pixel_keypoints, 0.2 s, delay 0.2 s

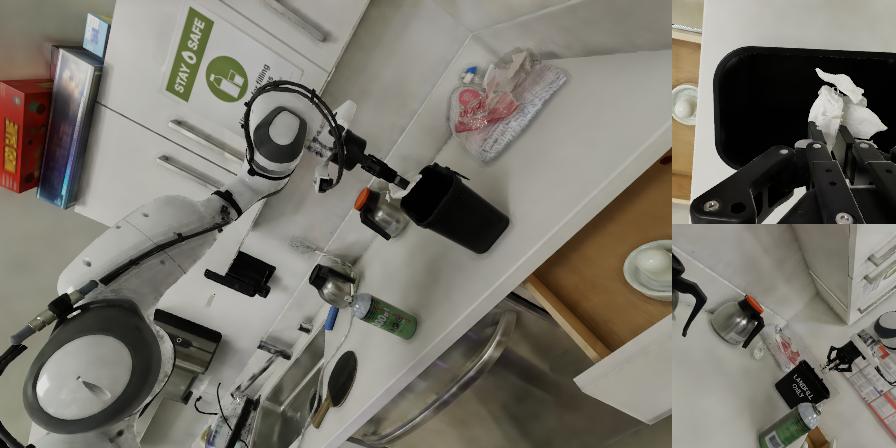R 145 -92 639, 86 45 23, -9 -31 95, 14. Camera 454, -86 -46 -23

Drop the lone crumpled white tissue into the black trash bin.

R537409513582450523579447502
